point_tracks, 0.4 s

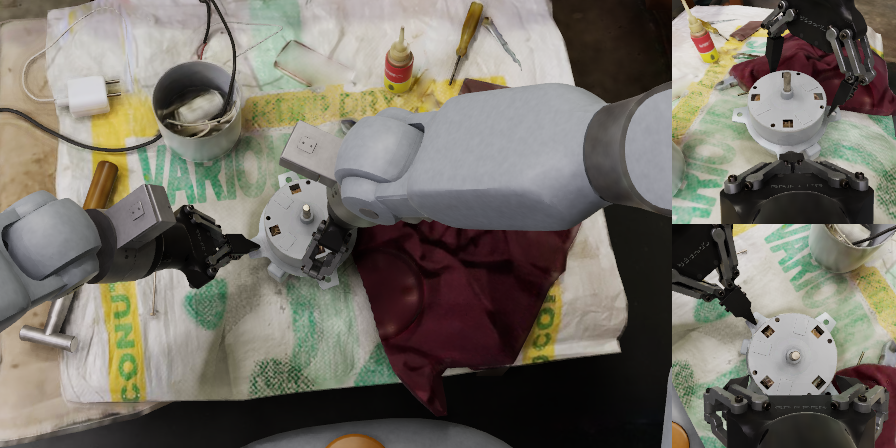R -12 9 1164, -20 22 95, 40 -87 28, 102. L -97 28 1167, 60 3 80, 36 88 -30, 0. Camera 1175, 0 -32 -95
0: (347.7, 207.6, 1.050)
1: (305.3, 276.9, 1.147)
2: (346.6, 187.2, 1.182)
10: (180.7, 246.3, 1.072)
11: (256.9, 254.8, 1.164)
12: (251.3, 239.9, 1.170)

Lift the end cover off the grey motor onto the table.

0: (334.7, 203.5, 1.057)
1: (292.8, 272.7, 1.154)
2: (334.6, 184.0, 1.189)
10: (181.6, 251.1, 1.085)
11: (256.9, 258.8, 1.178)
12: (251.3, 244.0, 1.184)
